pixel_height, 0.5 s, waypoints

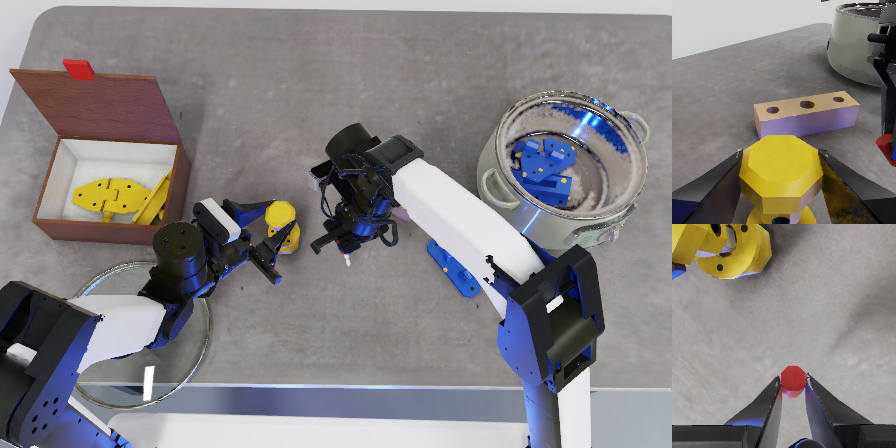R 22 796 323, -24 97 -6, 78 23 58, 14. L -80 771 361, 70 25 67, 69 0 -72, 44. Camera 882, 1 91 41, 100 -1 0

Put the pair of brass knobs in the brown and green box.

R327225076472549531486 L280216111500500500456
